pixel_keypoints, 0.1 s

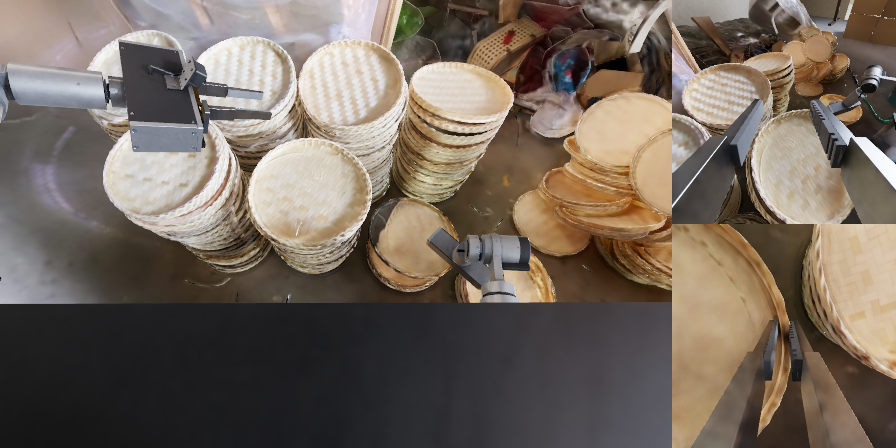R 320 109 878, 23 21 95, 69 66 -31, 10. L -119 -183 492, 84 -11 52, 37 83 -42, 38. Base. Camera 961, 0 -45 -89

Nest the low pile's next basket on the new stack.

R615562541608564533614572537 L337311500 B500500501
